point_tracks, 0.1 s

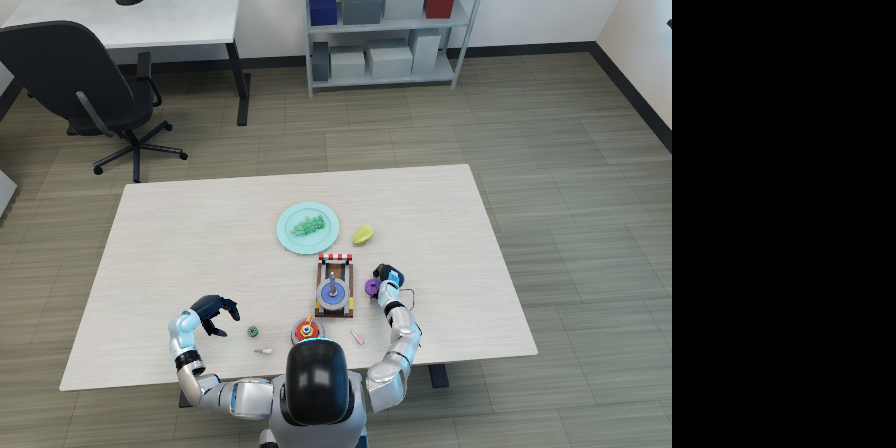R 131 216 1296, -75 27 61, 20 -78 60, 75, tips -58 38 111, -58 126 119, -62 49 36. L -312 300 1097, 51 72 48, 51 -70 50, 42, tips 4 55 125, 4 107 131, 42 42 54. Camera 1215, -1 -56 -83
0: (402.9, 279.6, 1.224)
1: (371.5, 297.9, 1.268)
2: (375.4, 274.1, 1.325)
3: (-0.058, 0.038, 0.111)
4: (-0.058, 0.126, 0.119)
5: (-0.062, 0.049, 0.036)
10: (202.9, 300.5, 1.039)
11: (237.1, 316.8, 1.112)
12: (223.5, 334.3, 1.081)
13: (0.004, 0.055, 0.125)
14: (0.004, 0.107, 0.131)
15: (0.042, 0.042, 0.054)

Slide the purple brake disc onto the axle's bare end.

0: (402.0, 281.1, 1.229)
1: (370.6, 299.8, 1.273)
2: (375.1, 274.8, 1.333)
10: (202.8, 300.5, 1.039)
11: (237.7, 316.0, 1.114)
12: (222.8, 335.2, 1.080)
13: (0.004, 0.056, 0.125)
14: (0.004, 0.106, 0.131)
